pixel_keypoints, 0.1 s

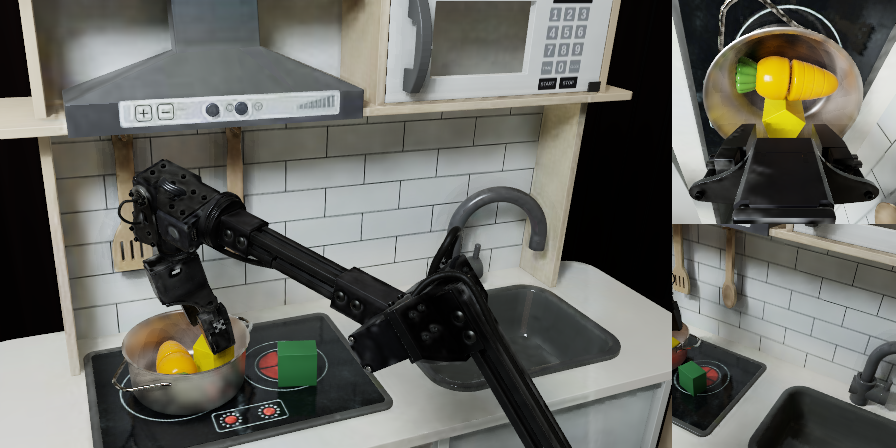R -124 101 679, 18 84 51, -51 -36 78, 49. Camera 420, 3 -92 -38

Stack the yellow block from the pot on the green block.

R344522515393700509366646514
